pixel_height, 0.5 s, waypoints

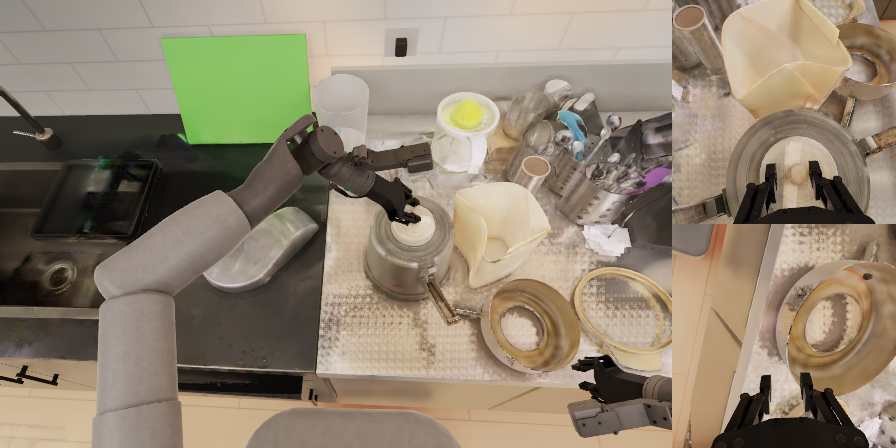R 392 797 132, -25 90 35, -27 -42 87, 28. L 109 688 432, 70 71 -2, -3 0 -100, 32. Camera 911, -6 86 51, 100 7 0

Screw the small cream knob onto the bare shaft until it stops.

R583376114500500500501 L415211227501459499500
